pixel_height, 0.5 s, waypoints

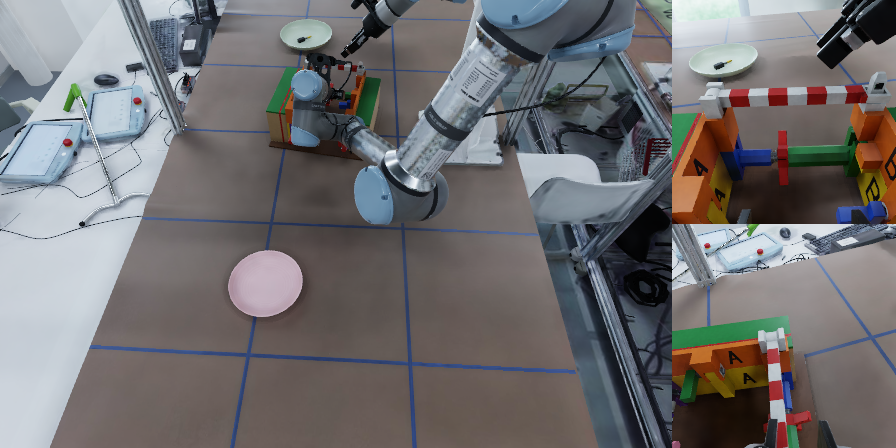R 33 795 1271, -64 75 15, 33 10 94, 34. L -37 861 1135, 14 65 74, 98 3 -20, 76. Camera 1026, 0 82 58, 100 0 0

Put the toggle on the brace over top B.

R330035221470567477499 L326094165500500500501
